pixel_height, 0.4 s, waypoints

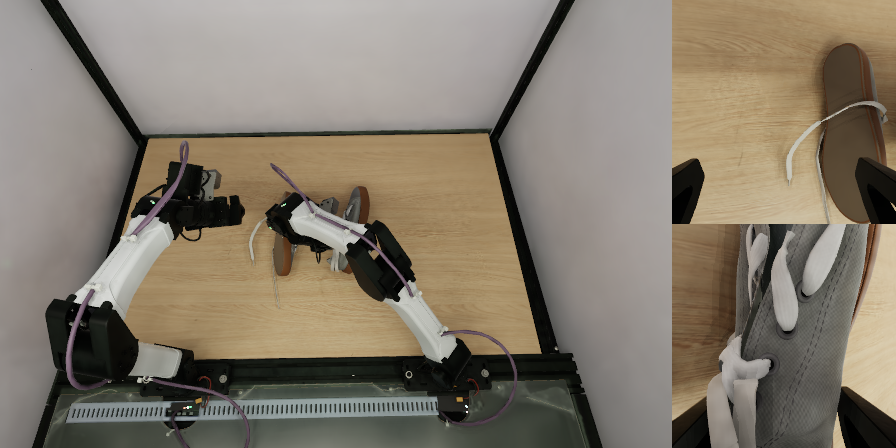R 20 915 481, 61 73 31, 78 -62 -9, 64. L -278 807 492, 21 84 50, 97 -23 -2, 92. Camera 978, 0 87 50, 100 1 0

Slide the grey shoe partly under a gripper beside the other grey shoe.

R351241062494502494462 L224213172
